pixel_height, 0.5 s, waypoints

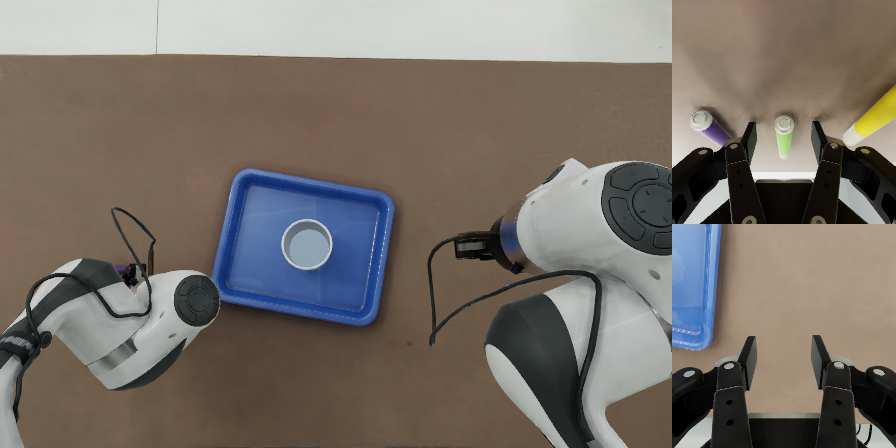R 232 638 58, 1 100 0, 100 -1 6, 46. L -392 851 -27, -64 76 -4, 6 -1 -100, 56. Camera 865, 2 99 15, 100 -2 0

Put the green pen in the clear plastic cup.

R484250228500500500500 L122304015501500500460
